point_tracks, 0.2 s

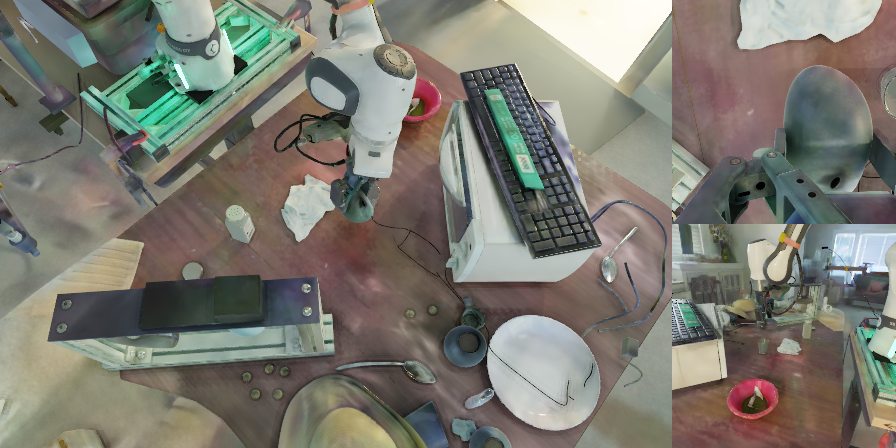R 35 -50 959, -15 57 81, 73 -49 48, 61. Camera 965, -1 -45 -89
0: (364.5, 161.4, 0.862)
1: (338.8, 209.3, 0.940)
2: (366.3, 191.5, 0.979)

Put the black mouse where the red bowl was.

0: (365.2, 122.4, 0.888)
1: (346.3, 167.0, 0.977)
2: (361.1, 159.7, 0.996)
